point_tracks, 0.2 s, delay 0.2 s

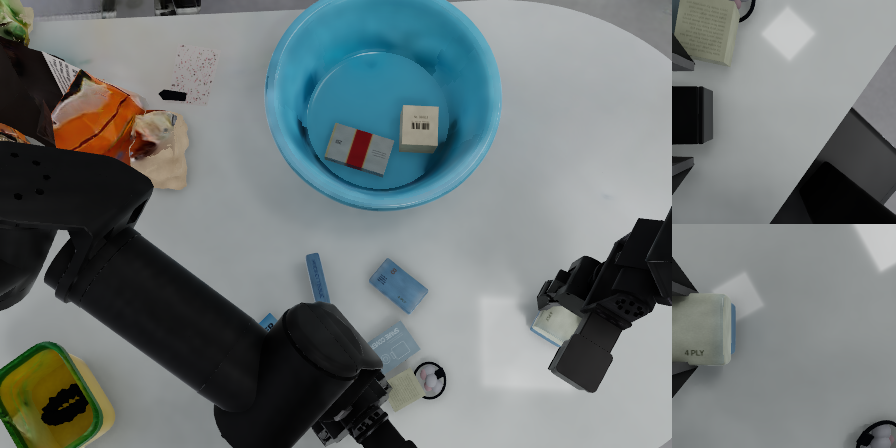R 305 118 803, -4 35 94, -84 -52 16, 46. L 24 241 774, 11 42 90, -77 61 -19, 63. Camera 848, 0 -30 -95
0: (606.9, 290.3, 0.690)
1: (588.0, 326.0, 0.797)
2: (543.4, 298.8, 0.808)
10: (345.4, 396.5, 0.666)
11: (329.5, 433.7, 0.766)
12: (379.3, 390.5, 0.782)

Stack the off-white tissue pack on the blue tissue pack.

0: (604.3, 292.3, 0.699)
1: (592.4, 331.4, 0.805)
2: (535.3, 296.9, 0.818)
10: (347.0, 397.9, 0.675)
11: (334.9, 432.0, 0.776)
12: (376.7, 395.6, 0.790)
